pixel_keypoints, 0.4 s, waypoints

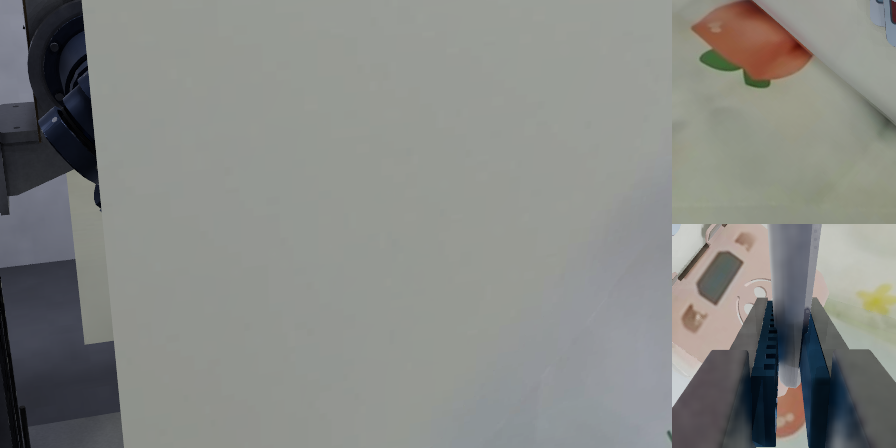R 42 -75 1843, 25 -3 97, -14 -99 1, 7. L -91 -162 1925, 28 32 91, -62 78 -8, 92. Camera 742, 0 -93 -37

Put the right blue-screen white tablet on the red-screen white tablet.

R495447511508453511506438511 L433338500437408500471346500
